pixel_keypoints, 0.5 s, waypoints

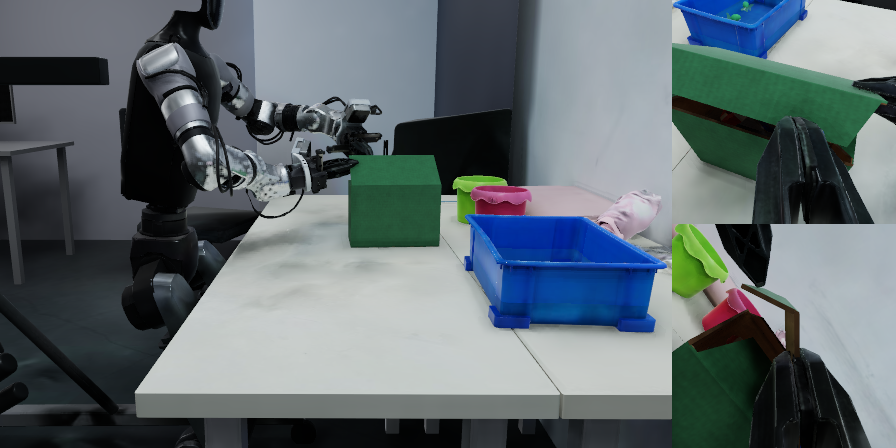R 33 -113 1138, 94 -22 25, 2 -71 -70, 2. L 66 -134 1193, 37 50 -78, -92 8 -39, 0. Camera 272, 0 -98 -20

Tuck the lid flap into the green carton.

R457432501517420501516409505 L509384502528413498537412498
